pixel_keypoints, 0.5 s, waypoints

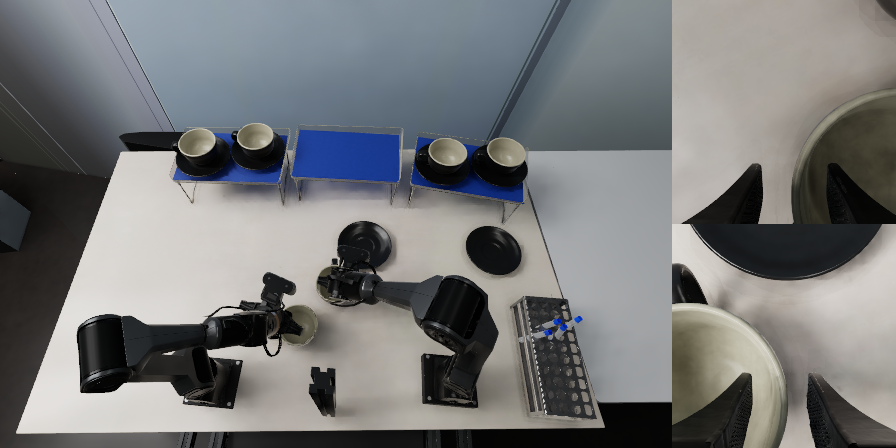R 42 169 975, 10 19 98, 97 22 -14, 34. L -143 234 937, 13 20 97, 91 36 -20, 33. Camera 986, 0 -50 -86

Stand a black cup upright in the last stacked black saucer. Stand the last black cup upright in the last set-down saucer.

R513594503512595500520597505 L429641504448641506441637499
